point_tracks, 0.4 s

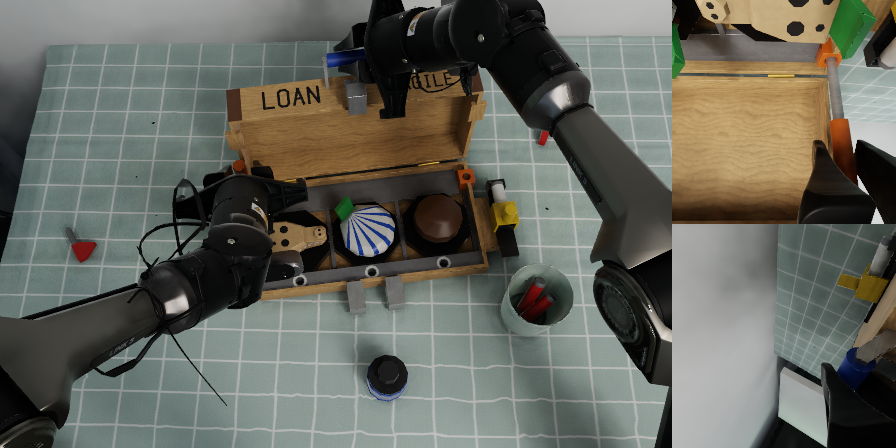R 16 -185 775, -52 -6 85, 12 98 14, 16. L -109 -58 824, -8 -44 90, -99 12 -3, 25. Camera 849, -3 -38 -93
0: (417.3, 40.0, 0.673)
1: (348.3, 41.1, 0.773)
2: (352.0, 74.0, 0.778)
10: (239.1, 218.7, 0.717)
11: (224.6, 177.3, 0.824)
12: (262.6, 172.6, 0.825)

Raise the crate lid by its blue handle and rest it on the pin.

0: (417.3, 39.8, 0.673)
1: (349.1, 48.5, 0.774)
2: (351.2, 66.7, 0.777)
10: (205.2, 226.4, 0.678)
11: (193.8, 180.2, 0.784)
12: (234.6, 175.0, 0.785)
